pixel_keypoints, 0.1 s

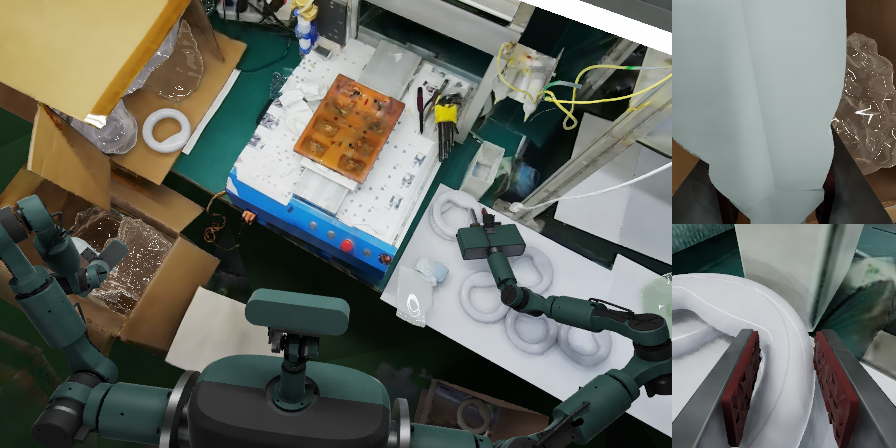R 388 -29 1289, -6 -70 71, 100 -8 1, 24. L -632 102 1292, -37 -5 93, 63 -75 21, 20. Camera 1275, 0 -28 -96

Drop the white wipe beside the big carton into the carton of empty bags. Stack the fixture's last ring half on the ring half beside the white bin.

R652534511635487509644485509 L253558529260547524255555528
